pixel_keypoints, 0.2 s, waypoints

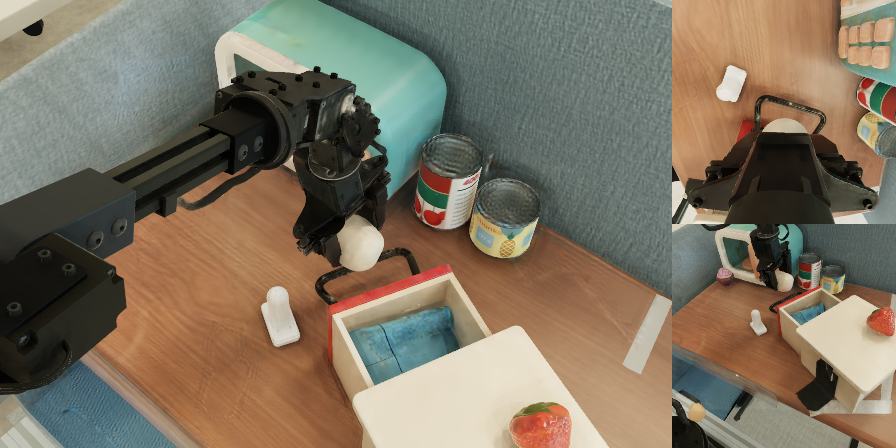R 11 8 616, 11 58 81, 71 -62 35, 39. Camera 600, 0 -62 -78

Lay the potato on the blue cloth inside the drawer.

R593483417573635438593617416
